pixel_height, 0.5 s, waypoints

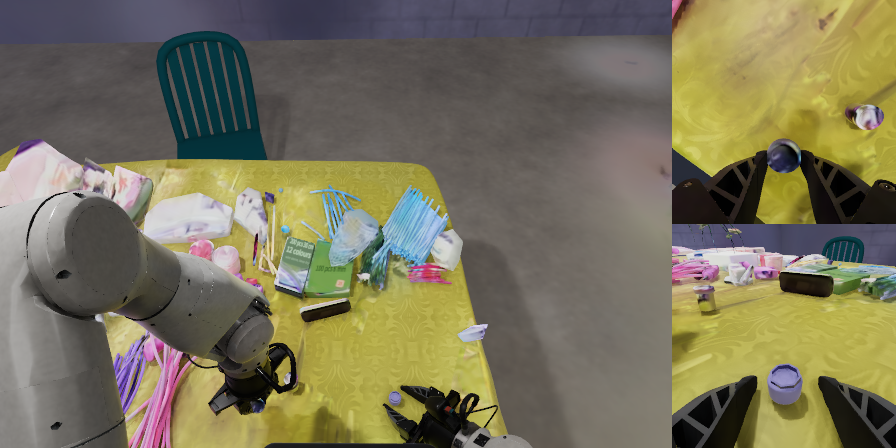R 93 912 416, -66 36 66, 71 1 70, 50. L -161 823 373, 0 100 0, 71 0 70, 25. Camera 918, -2 71 70, 100 3 0

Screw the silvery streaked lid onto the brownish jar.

R397402006500500500450 L258405095500500500475
